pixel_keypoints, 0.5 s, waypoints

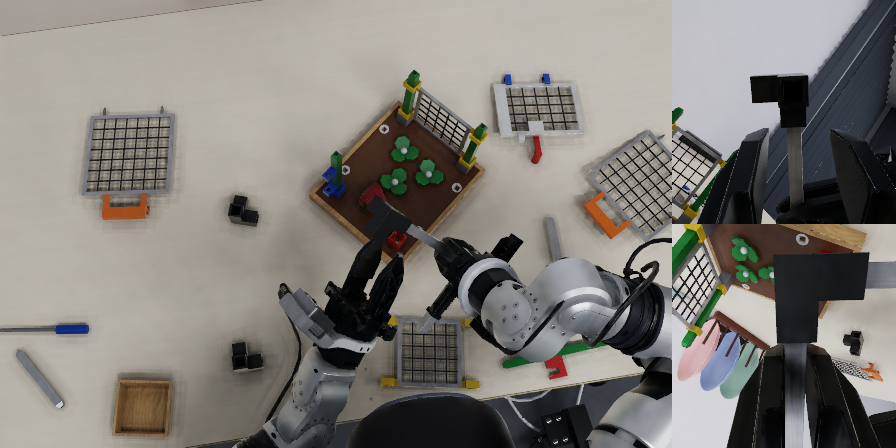R 121 28 813, -30 -37 88, -57 81 14, 10. L 52 31 768, 38 -87 -30, 46 46 -76, 35. Camera 938, 0 -29 -96

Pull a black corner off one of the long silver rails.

R662610500613526501604548499 L519645493577520491549482497
